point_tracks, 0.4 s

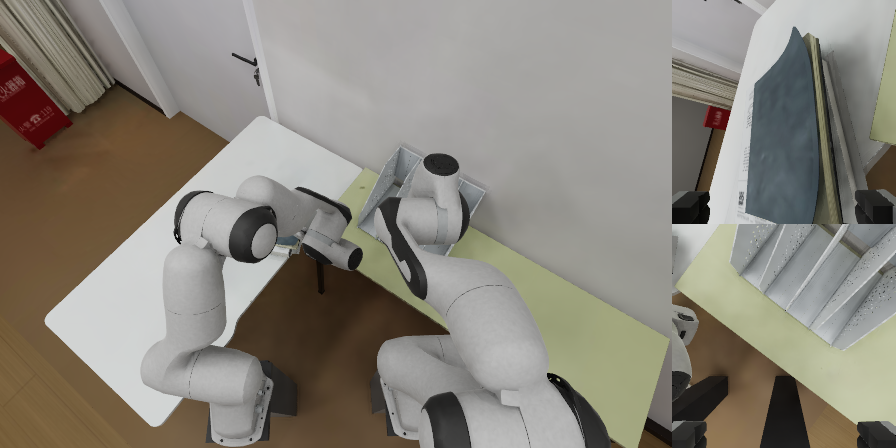R 208 19 967, 0 49 87, 100 -2 1, 78. L -120 42 1278, -63 -21 75, 60 48 64, 78. Camera 1244, -2 -48 -88
0: (424.1, 207.2, 0.862)
1: (396.3, 231.5, 0.966)
2: (433.2, 230.8, 0.967)
10: (322.3, 245.0, 1.188)
11: (310.7, 242.4, 1.309)
12: (292.1, 229.6, 1.246)

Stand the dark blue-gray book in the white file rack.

0: (424.1, 207.2, 0.862)
1: (396.2, 231.5, 0.966)
2: (433.3, 230.8, 0.967)
10: (317.2, 245.3, 1.233)
11: (306.7, 243.1, 1.354)
12: (288.3, 230.7, 1.292)
